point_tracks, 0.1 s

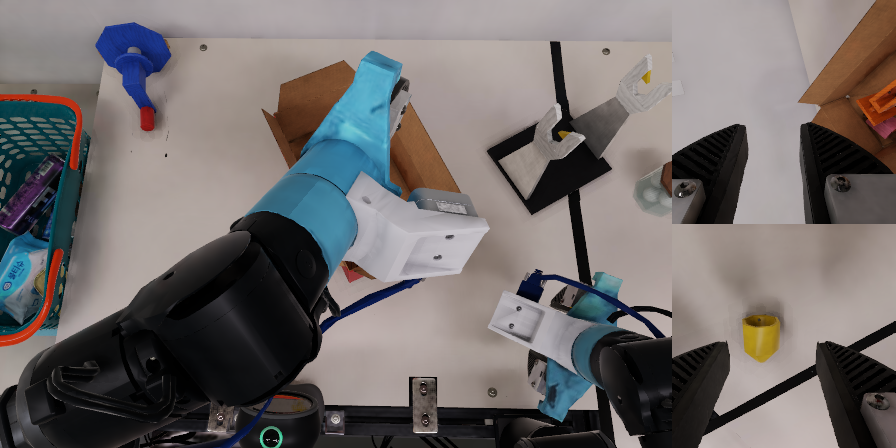R 273 137 599, 12 8 99, 40 -92 3, 58. L 39 -88 398, 36 -53 77, -27 73 63, 34. Camera 700, -1 -27 -96
0: (590.4, 348.9, 0.480)
1: (539.0, 359.7, 0.598)
2: (562.5, 303.4, 0.600)
10: (330.0, 186.7, 0.306)
11: (372.5, 146.0, 0.415)
12: (393.5, 91.1, 0.381)

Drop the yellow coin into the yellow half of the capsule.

0: (590.2, 348.8, 0.480)
1: (539.0, 359.8, 0.598)
2: (562.5, 303.3, 0.600)
10: (317.7, 201.9, 0.302)
11: (370.0, 164.0, 0.411)
12: (383.2, 105.7, 0.380)
